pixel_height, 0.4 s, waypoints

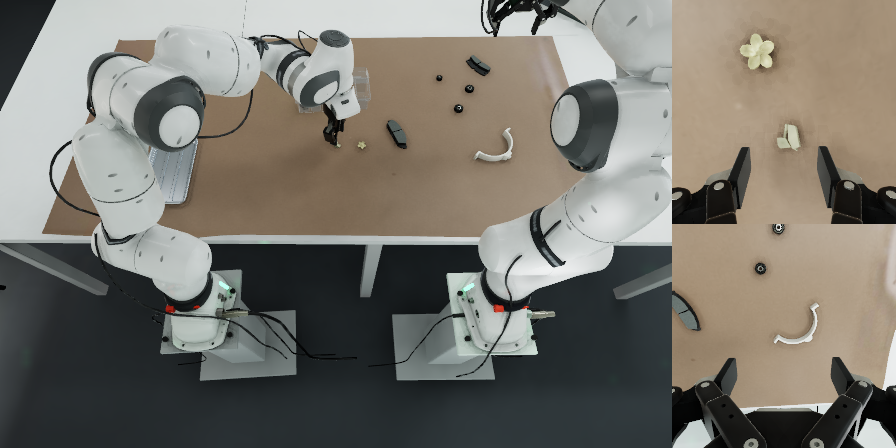R 418 650 819, 6 100 -6, 100 -6 -4, 87. L -14 942 753, 0 100 0, -38 0 -92, 54. Camera 987, -2 90 43, 100 2 0

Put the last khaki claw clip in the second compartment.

R514034337500500500501 L336143012500498500501
